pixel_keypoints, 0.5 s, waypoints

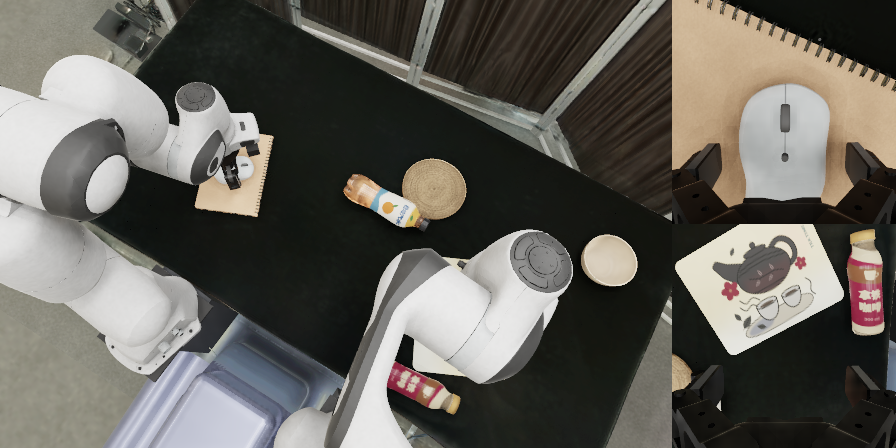R 211 128 828, -2 27 96, -57 79 -24, 85. L -251 -137 1176, 0 27 96, 26 93 -26, 85. Camera 1124, 0 -28 -96

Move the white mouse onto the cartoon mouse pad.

L387386498402448498393386499
